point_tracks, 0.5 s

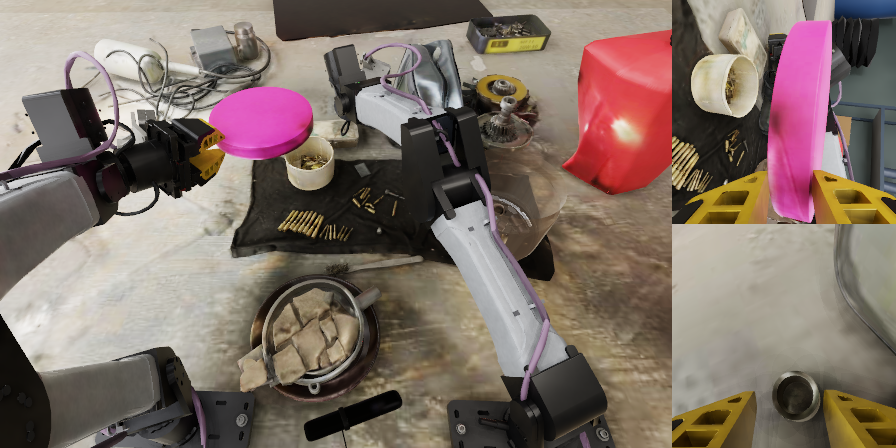R 69 -274 863, 24 -28 93, 90 41 -11, 37. L -176 -116 545, 64 -39 66, 18 -77 -62, 23. Camera 548, -2 -60 -80
0: (355.7, 105.9, 0.752)
1: (354.5, 102.1, 0.866)
2: (376.7, 111.3, 0.860)
10: (135.2, 168.7, 0.465)
11: (216.1, 131.7, 0.532)
12: (216.8, 157.9, 0.558)

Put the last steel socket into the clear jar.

0: (357.7, 105.3, 0.757)
1: (357.0, 100.5, 0.870)
2: (379.2, 109.9, 0.864)
10: (135.3, 168.8, 0.465)
11: (216.4, 139.1, 0.539)
12: (216.7, 151.3, 0.551)
